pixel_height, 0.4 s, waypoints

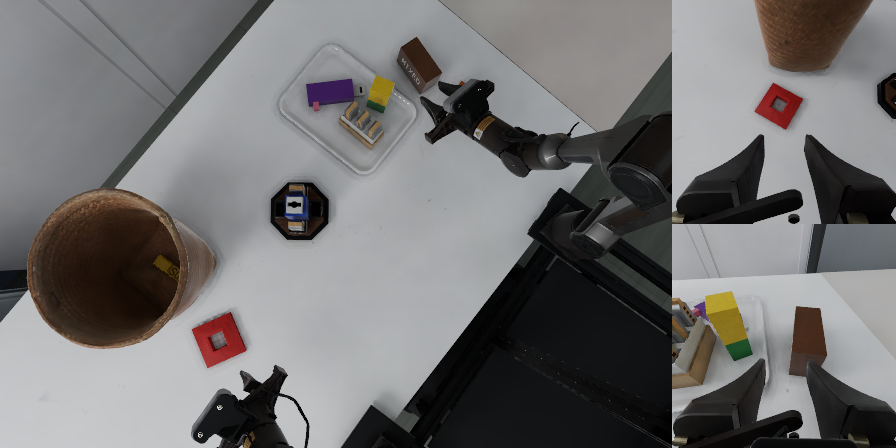R 201 863 326, -57 49 66, 75 0 66, 43. L -168 765 -224, -46 82 34, 60 1 80, 42. Camera 938, 0 100 7, 100 0 0

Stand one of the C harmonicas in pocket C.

R397137105500483500499 L238386173500500500499
